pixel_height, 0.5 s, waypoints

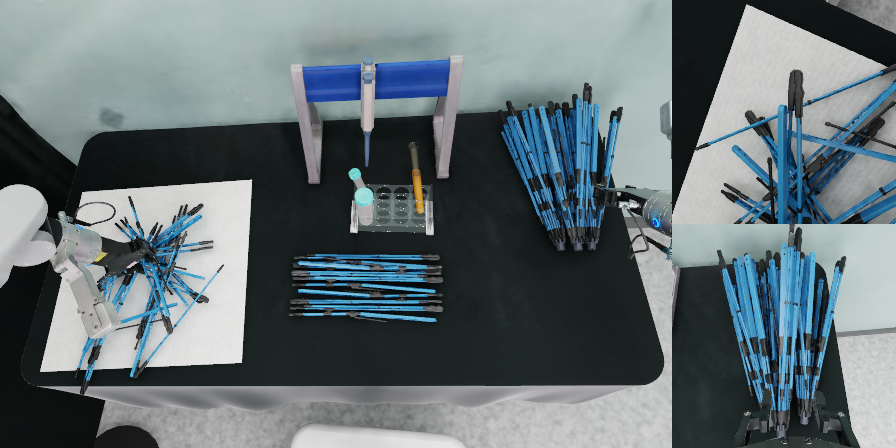R 397 694 366, 4 77 64, 100 2 -9, 40. L -433 781 300, 23 96 14, -85 27 -46, 24. Camera 876, -8 90 42, 100 9 0

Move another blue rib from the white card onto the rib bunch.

R617191182500500500499 L157255140499501498476
